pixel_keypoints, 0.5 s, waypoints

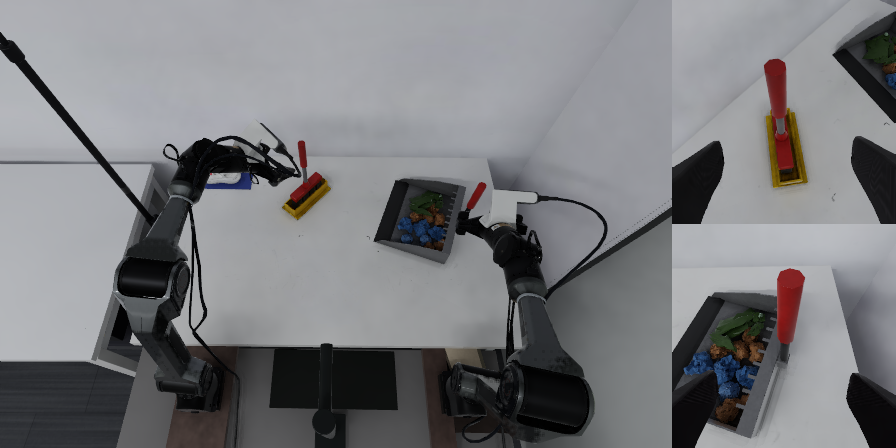R 339 -14 879, 7 -31 95, 100 8 -5, 88. L -144 -152 913, 55 -12 82, 67 65 -36, 88. Camera 957, 0 -50 -87

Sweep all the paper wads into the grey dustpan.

done
